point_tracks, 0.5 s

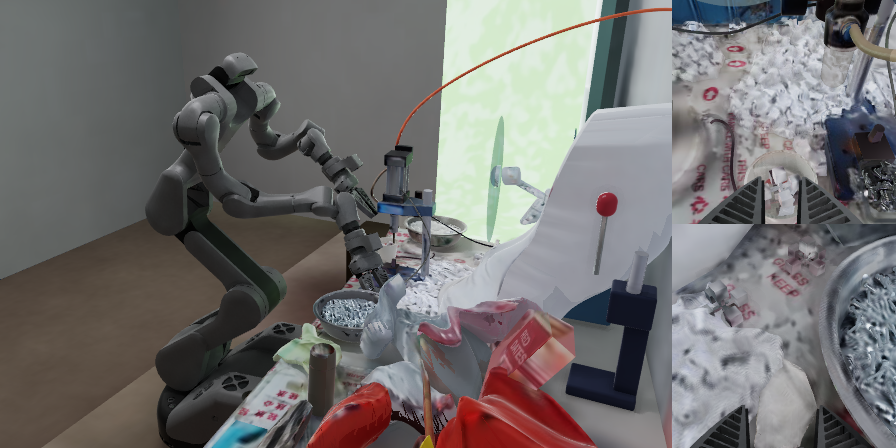R 147 240 1840, 38 89 -26, -83 21 -52, 46. L 128 -39 2141, 64 76 -8, -45 30 -84, 23. Camera 877, 0 -94 -34
0: (368.7, 267.4, 1.870)
1: (392.9, 300.3, 1.857)
2: (375.8, 306.2, 1.822)
10: (350.3, 187.1, 2.150)
11: (369.8, 214.5, 2.123)
12: (374.7, 211.1, 2.159)

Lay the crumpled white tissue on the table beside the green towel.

0: (368.9, 268.6, 1.872)
1: (393.2, 301.3, 1.858)
2: (376.0, 307.4, 1.823)
10: (350.3, 187.1, 2.150)
11: (369.9, 214.5, 2.123)
12: (374.8, 211.1, 2.159)
